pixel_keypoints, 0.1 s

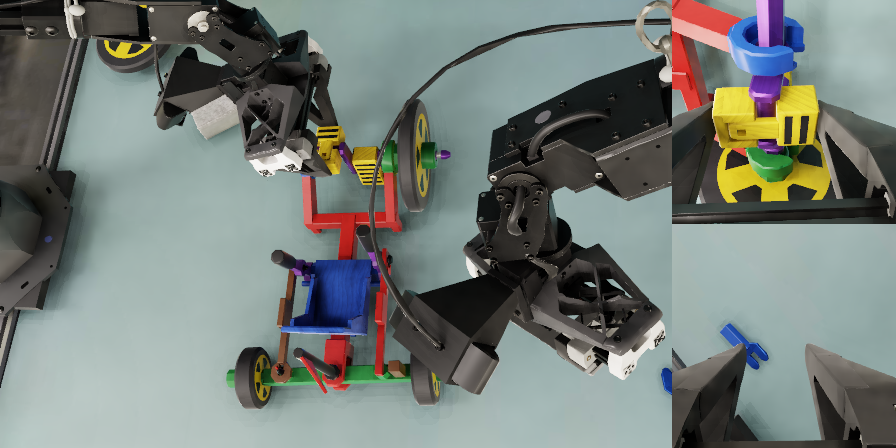R 191 101 548, 37 67 64, -54 -41 74, 32. L -10 -85 727, 50 48 72, 14 -87 48, 51. Camera 707, -27 -36 -89

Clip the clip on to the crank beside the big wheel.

R738622485794744508740701497 L427276500494350496486416504
